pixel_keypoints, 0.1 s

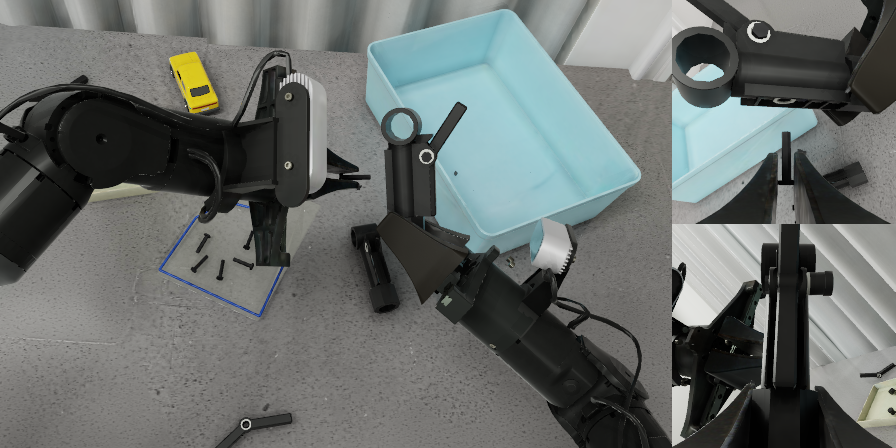R 57 5 543, -76 -65 5, 23 -19 96, 30. L 0 -40 543, 75 7 66, -2 100 -8, 7. Camera 714, 11 -50 -86

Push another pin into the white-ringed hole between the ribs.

R676648499565511527569505474 L383399489507444491508410489
